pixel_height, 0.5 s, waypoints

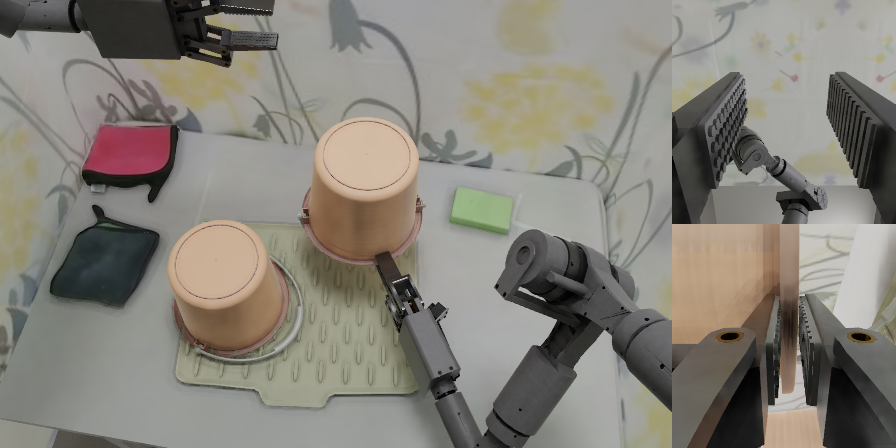R 76 812 396, -35 2 94, 0 100 -2, 9. L -83 466 534, 100 1 -6, 1 -100 -1, 41. Camera 941, 0 87 50, 100 0 0

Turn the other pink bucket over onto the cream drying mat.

R392321099491500496491 L264024475500500500503
